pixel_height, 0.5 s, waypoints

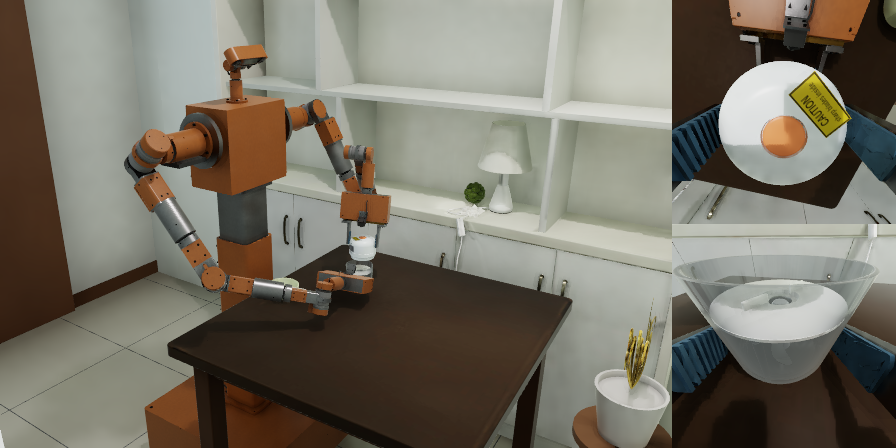R 69 864 1831, 35 34 87, 93 0 -38, 86. L 88 742 1864, -7 98 -20, -96 -1 28, 87. Camera 890, 0 34 94, 100 0 0

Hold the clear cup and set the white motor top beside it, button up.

R357279026500500500486 L379243115500500500487
